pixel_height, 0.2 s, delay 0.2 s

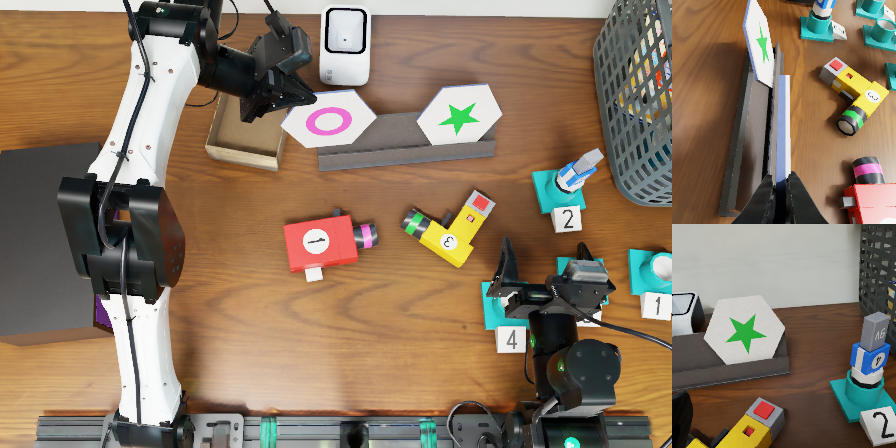R 290 718 216, 4 8 100, 100 4 -4, 98. L -30 690 428, 84 54 2, 11 -13 -99, 7. Camera 900, 2 94 33, 100 -2 0

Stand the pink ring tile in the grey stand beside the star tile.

R543249182 L335092188498501500493
